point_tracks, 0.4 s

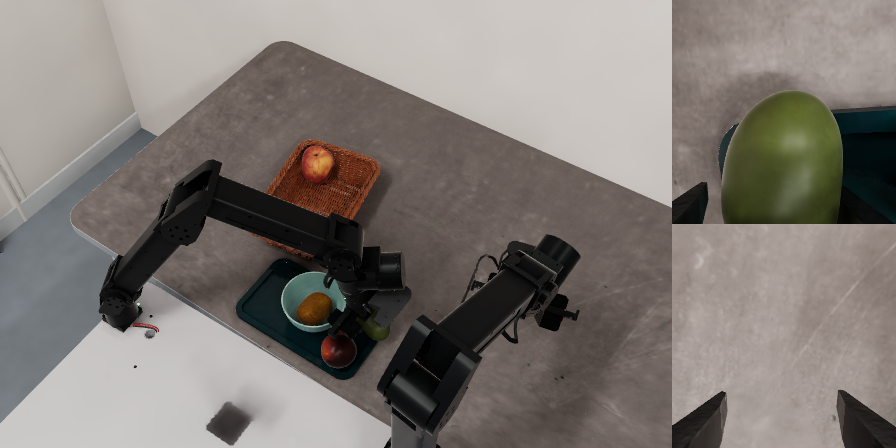R 319 143 1198, 17 23 96, 92 30 -23, 52. L 60 170 1290, 21 52 83, -64 71 -28, 59. Camera 1154, 0 -63 -78
0: (526.6, 298.2, 1.083)
1: (499.4, 299.9, 1.207)
2: (540.5, 313.6, 1.190)
10: (356.0, 286.8, 1.191)
11: (354.8, 331.2, 1.279)
12: (381.5, 299.4, 1.301)

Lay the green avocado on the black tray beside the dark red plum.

0: (526.4, 298.2, 1.083)
1: (499.0, 299.8, 1.207)
2: (540.6, 313.7, 1.190)
10: (354.6, 283.2, 1.180)
11: (351.9, 328.4, 1.269)
12: (379.6, 296.0, 1.292)
